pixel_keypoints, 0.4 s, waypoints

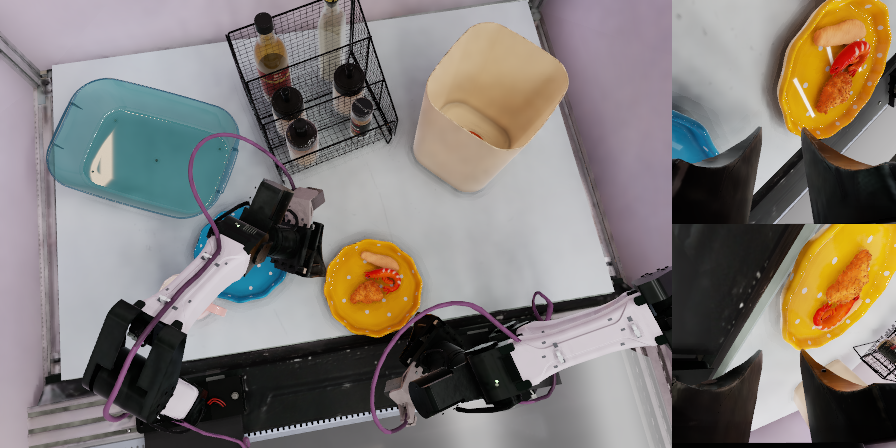R 165 190 969, -40 -11 91, -66 -66 -37, 35. L -42 82 999, 59 15 79, 77 19 -61, 36. Camera 1046, -1 -26 -97

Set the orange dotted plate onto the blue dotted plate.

R613673538584658534566631532 L452554529501566529483556524
